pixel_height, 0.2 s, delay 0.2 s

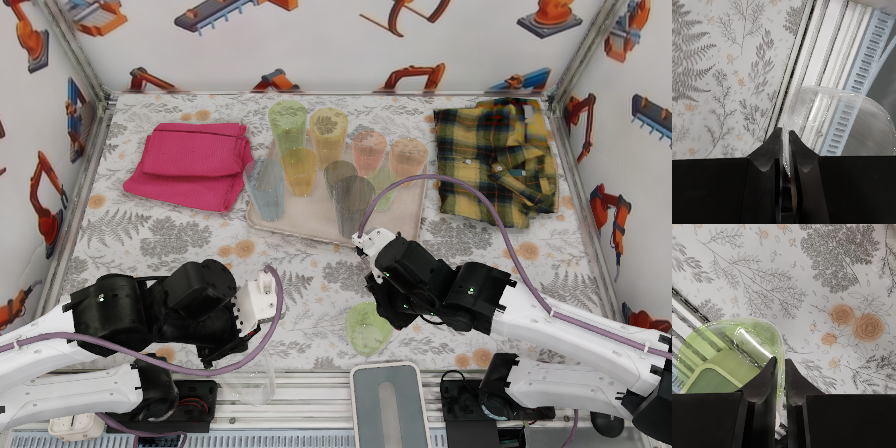R 89 824 300, -45 81 36, 72 10 68, 5. L -139 775 222, 58 81 14, 32 -6 -95, 4. Camera 960, 1 87 49, 100 -1 0

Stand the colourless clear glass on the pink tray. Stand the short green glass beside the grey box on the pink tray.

R390283134500502500495 L256302185501501501496
